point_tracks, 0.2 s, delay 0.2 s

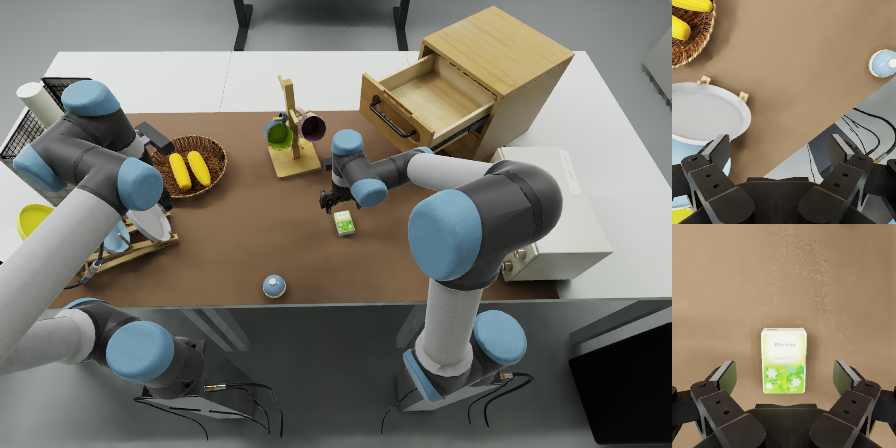R 24 -47 1139, -1 53 85, 97 -19 13, 85. L -424 -63 866, -2 52 85, 78 54 -32, 85. Camera 1022, 1 -52 -85
0: (345.1, 184.8, 1.037)
1: (327.3, 211.8, 1.132)
2: (360.0, 205.8, 1.146)
10: (133.4, 163.8, 0.764)
11: (170.5, 209.3, 0.849)
12: (143.1, 186.2, 0.883)

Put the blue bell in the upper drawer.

0: (343.5, 184.9, 1.036)
1: (325.7, 211.8, 1.131)
2: (358.6, 205.8, 1.144)
